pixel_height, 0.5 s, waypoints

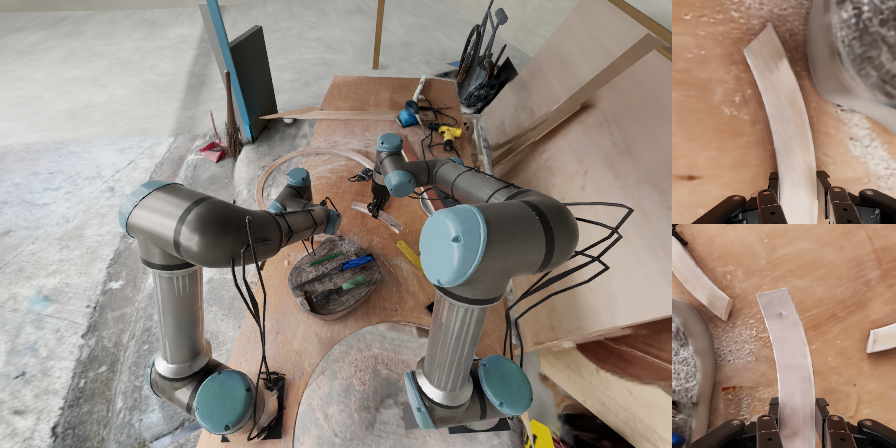R 149 790 692, 0 100 0, 61 0 79, 33. L -128 900 673, 0 100 0, -17 0 -99, 35. Camera 920, -1 78 63, 100 1 0

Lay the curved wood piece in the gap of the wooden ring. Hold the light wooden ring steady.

R376209142500608500467 L307234021500500500465
